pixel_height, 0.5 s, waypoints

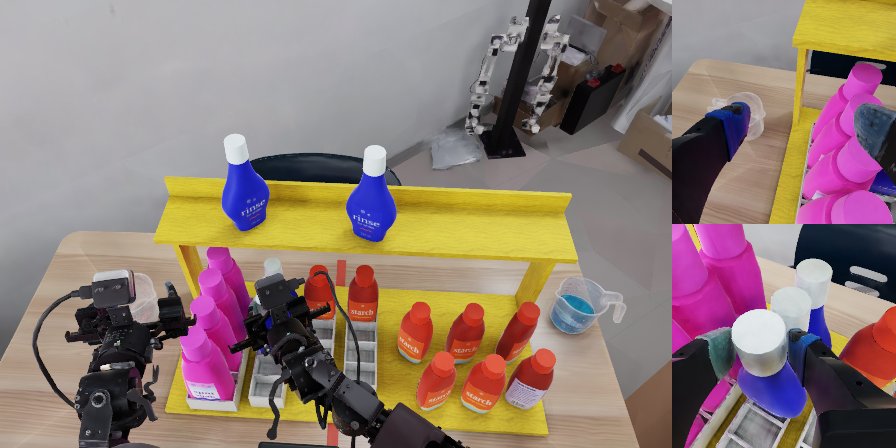R -121 734 462, -42 39 82, 89 1 46, 31. L -284 628 416, -14 31 94, 99 0 15, 66. Camera 940, 0 76 65, 100 0 0

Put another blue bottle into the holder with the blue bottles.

R266307190499500500469 L144290311500500500501
